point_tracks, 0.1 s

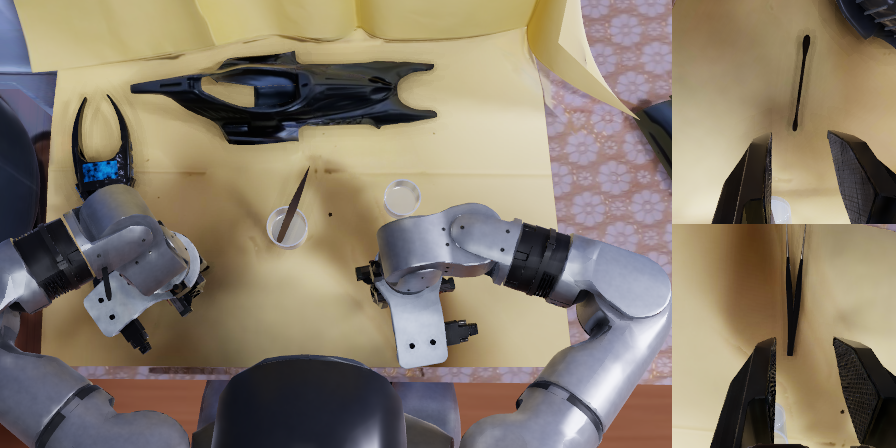R 69 77 896, -1 31 95, -98 17 -7, 31. L -170 57 915, 0 16 99, -60 -79 13, 29. Camera 970, 0 -15 -99
0: (411.3, 265.6, 0.783)
1: (423.4, 291.3, 0.898)
2: (377.2, 299.5, 0.895)
10: (157.9, 264.0, 0.797)
11: (167.9, 258.3, 0.918)
12: (194.0, 294.1, 0.912)

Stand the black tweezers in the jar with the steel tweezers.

0: (404.7, 263.8, 0.804)
1: (423.7, 310.2, 0.909)
2: (378.5, 316.5, 0.907)
10: (157.8, 264.1, 0.797)
11: (167.7, 258.3, 0.918)
12: (194.0, 294.4, 0.912)
